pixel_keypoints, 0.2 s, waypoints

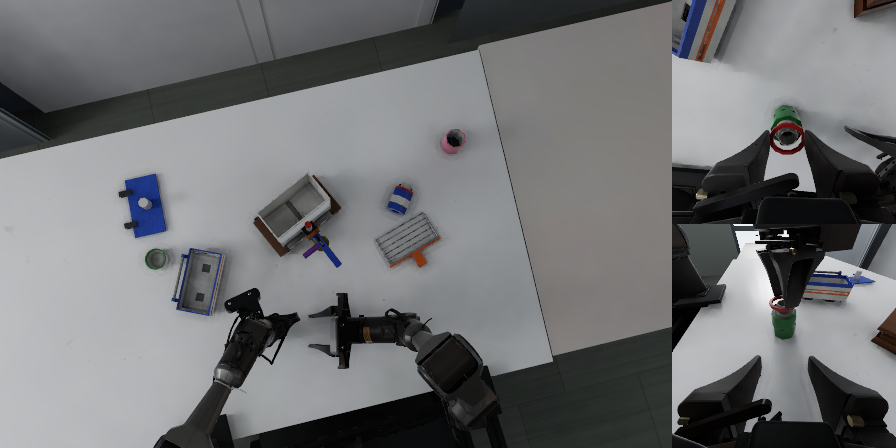R -46 243 1433, -88 9 47, -2 -99 16, 61. L -153 237 1398, 2 12 99, 91 -40 3, 45. Camera 1499, 0 -15 -99

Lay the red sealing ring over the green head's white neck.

R527658500480688500480630500 L424663502443652502419669502
